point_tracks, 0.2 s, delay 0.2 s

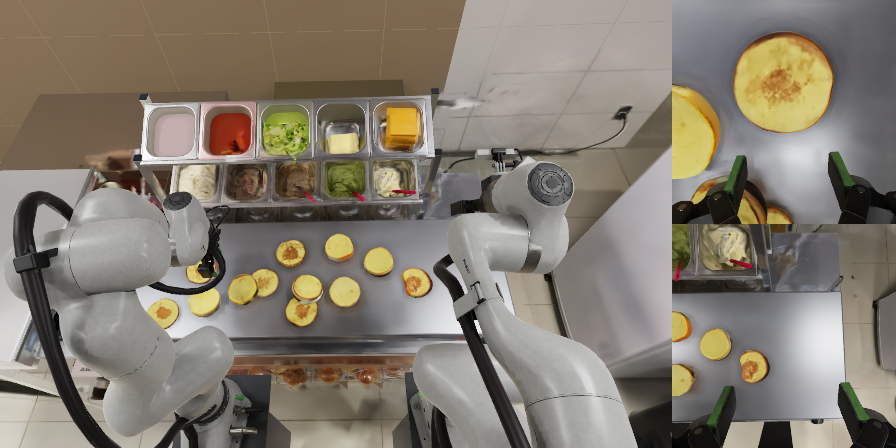R 332 -30 952, 3 9 100, 100 -5 -2, 85. L -376 124 1278, 2 53 85, 2 -85 53, 70. Camera 1189, -2 -54 -84
0: (497.5, 204.0, 0.833)
1: (456.0, 212.1, 0.953)
2: (501.6, 209.8, 0.951)
10: (204.3, 244.7, 1.177)
11: (218.0, 251.0, 1.302)
12: (212.9, 276.7, 1.255)

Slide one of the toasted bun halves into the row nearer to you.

10: (205.7, 249.7, 1.200)
11: (218.8, 255.4, 1.325)
12: (214.2, 280.9, 1.277)
